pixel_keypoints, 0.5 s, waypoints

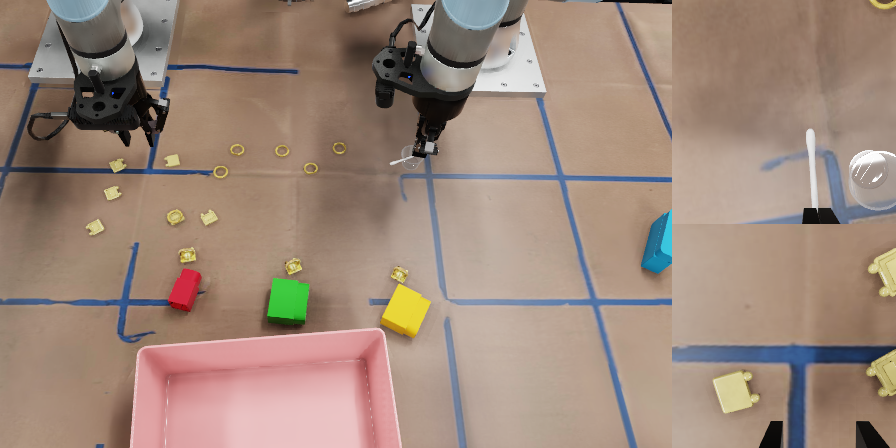R -332 -144 930, -6 49 87, -100 0 -7, 35. L 135 -117 881, -8 49 87, 15 -86 49, 2. Camera 804, 6 -49 -87

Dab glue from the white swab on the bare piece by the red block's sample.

R285299500323373500286373500 L622295550603364543602376546
